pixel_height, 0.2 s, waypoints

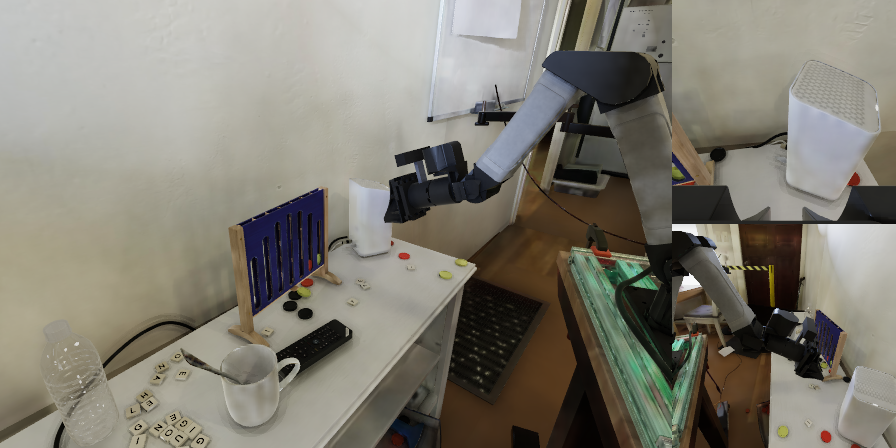R 135 343 796, -60 39 70, 75 -2 66, 27. Camera 504, 0 41 91, 100 0 0

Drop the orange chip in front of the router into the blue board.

R398224134492504496501
